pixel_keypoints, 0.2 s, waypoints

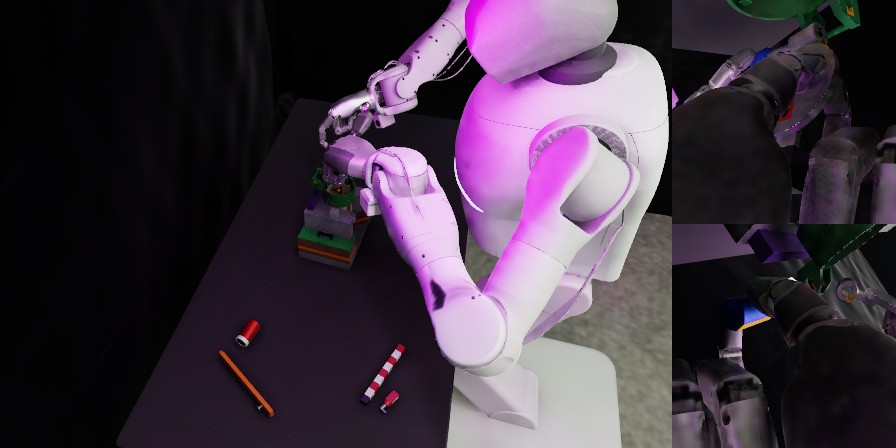R -7 -182 1297, -32 94 12, 92 34 -22, 15, tips -45 -82 197, -44 -104 196, -28 -77 98, -6 -78 91, 12 -85 82. L -4 -119 1150, -37 28 89, -81 -56 -17, 4, tips -41 90 190, -42 101 190, -26 79 99, -6 81 93, 13 87 83. Camera 994, 0 -69 -72

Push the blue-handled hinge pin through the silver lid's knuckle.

R514321500493388498501393500t500500500 L520385500495415500502422500t500500500
